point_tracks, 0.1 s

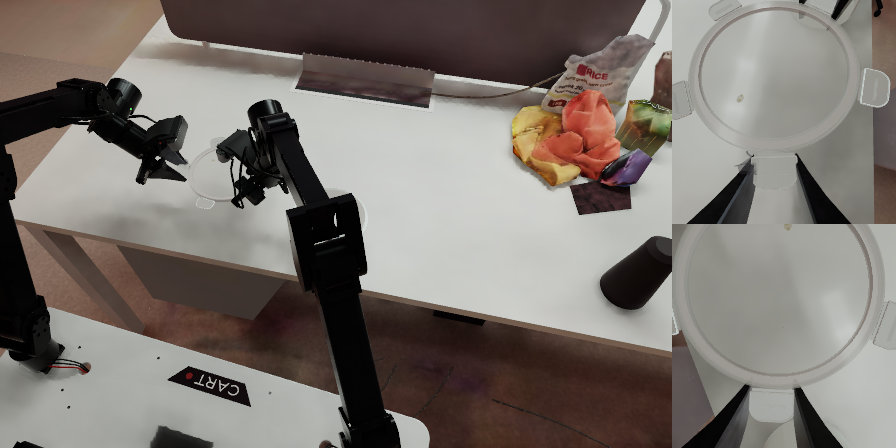R -161 -67 960, -35 33 88, 61 -63 48, 34. L -331 -113 994, 63 47 62, -2 80 -60, 34. Camera 832, 0 -59 -81
0: (271.2, 166.2, 0.855)
1: (248.9, 199.6, 0.947)
2: (267.0, 184.1, 0.973)
10: (131.3, 138.5, 0.920)
11: (179.0, 180.7, 0.978)
12: (184.4, 162.2, 1.010)

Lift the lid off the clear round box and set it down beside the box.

0: (263.4, 178.9, 0.902)
1: (248.7, 204.6, 1.003)
2: (255.2, 199.1, 1.012)
10: (130.3, 151.8, 0.966)
11: (177.6, 185.9, 1.033)
12: (179.7, 179.2, 1.045)
